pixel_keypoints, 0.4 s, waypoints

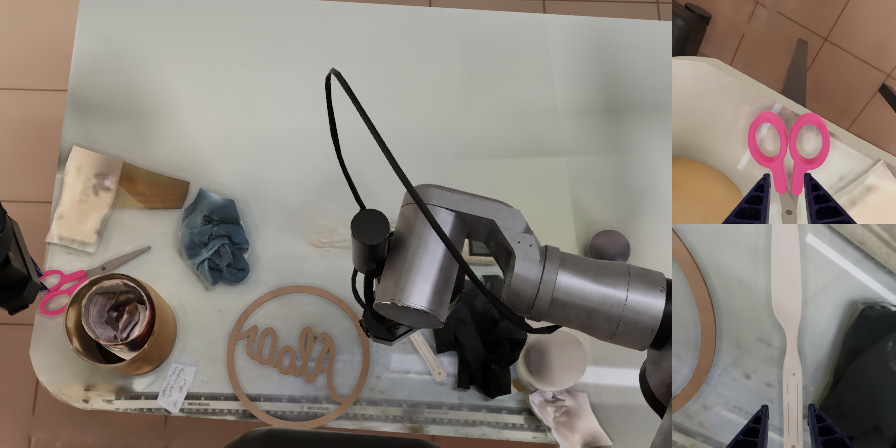R 94 123 991, 0 29 96, 86 -49 15, 25. L -375 74 1001, 5 37 93, -45 -82 35, 22. Camera 1035, 0 -29 -96

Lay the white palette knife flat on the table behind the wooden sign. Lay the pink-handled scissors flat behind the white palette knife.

R584628538558669533590640534 L176552536210576533221621532
